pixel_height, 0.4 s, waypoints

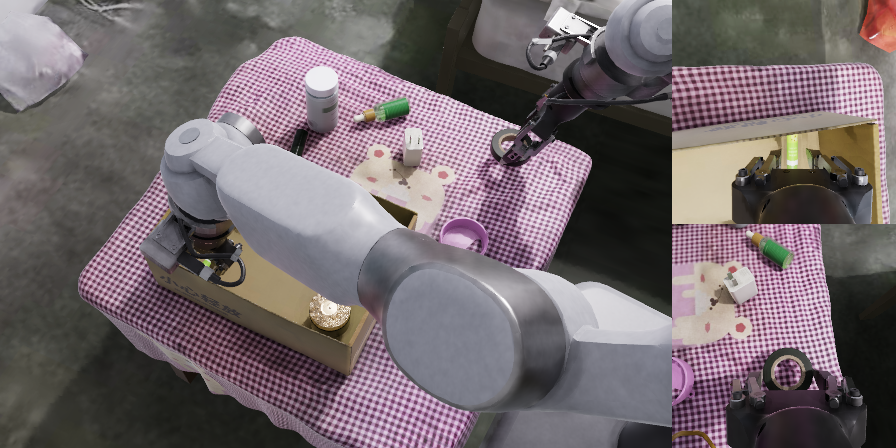R 266 824 628, -29 94 17, 53 0 85, 63. L -185 850 439, -21 97 13, -82 -25 52, 31. Camera 869, 0 86 51, 100 0 0

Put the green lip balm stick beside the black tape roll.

R500135067501497500486 L203267019500500500469
